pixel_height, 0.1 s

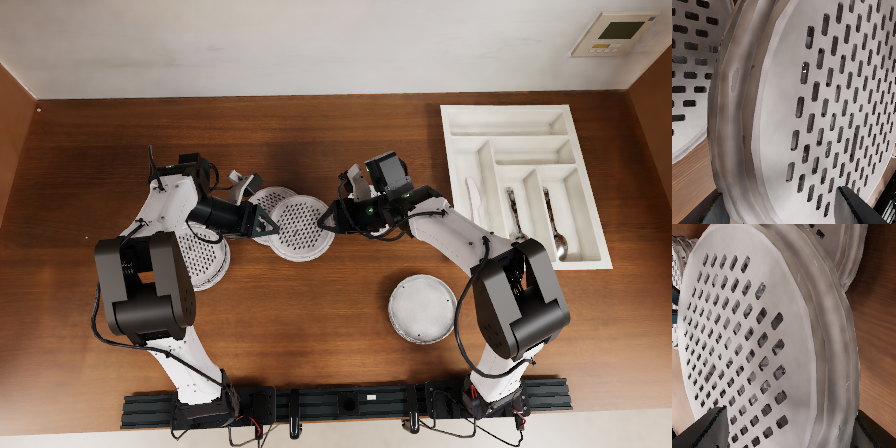R 2 824 317, -74 67 4, 66 71 24, 47. L -127 830 304, 74 67 -3, 65 -73 -21, 42. Camera 931, 2 93 36, 100 -2 0

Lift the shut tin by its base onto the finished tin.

R307213125500497508499 L264217106505505489499
